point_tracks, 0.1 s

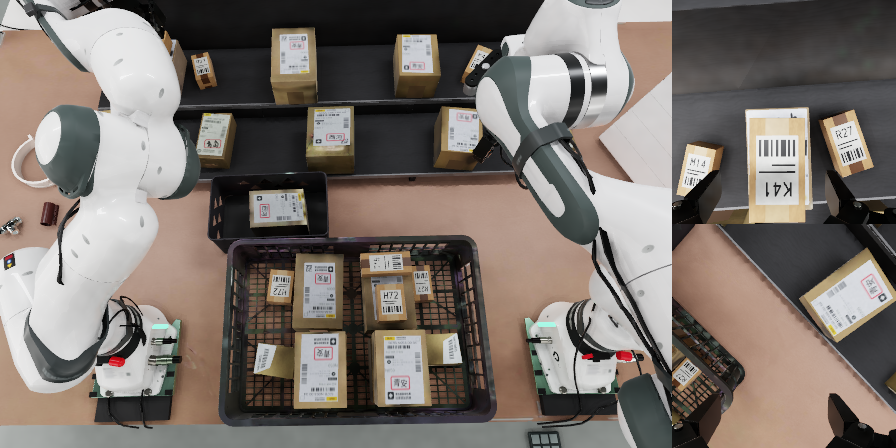R 313 -160 810, 1 34 94, 68 -69 25, 89. L -475 -471 998, 2 18 98, 100 3 -2, 86. Camera 1040, -1 -34 -94
0: (515.1, 108.8, 0.698)
1: (475.0, 162.8, 0.797)
2: (506.1, 128.1, 0.824)
10: (118.7, -0.1, 0.880)
11: (166.3, 35.4, 0.997)
12: (124.4, 34.4, 0.999)

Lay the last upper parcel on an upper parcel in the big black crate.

0: (515.1, 108.8, 0.698)
1: (474.8, 162.9, 0.797)
2: (506.2, 128.0, 0.824)
10: (119.5, 1.2, 0.883)
11: (166.8, 36.3, 1.000)
12: (125.1, 35.4, 1.002)
